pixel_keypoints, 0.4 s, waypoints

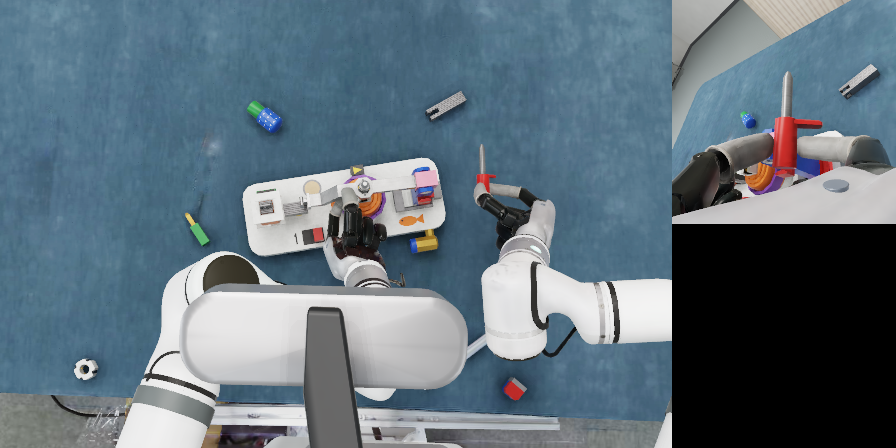R 201 -49 954, -52 -69 51, 74 -6 67, 15, tips 0 97 119, -16 112 149, -14 79 81, -30 80 71, -46 83 61. L 15 -49 1009, -19 -98 9, -19 12 97, 10, tips -2 95 116, 20 108 143, 18 80 82, 34 81 71, 54 79 71. Camera 1120, 0 -15 -99

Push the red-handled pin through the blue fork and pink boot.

R675586491605505500613506491t500500501i500500500l500500500 L526576502508456500510453509t500500501i500500500
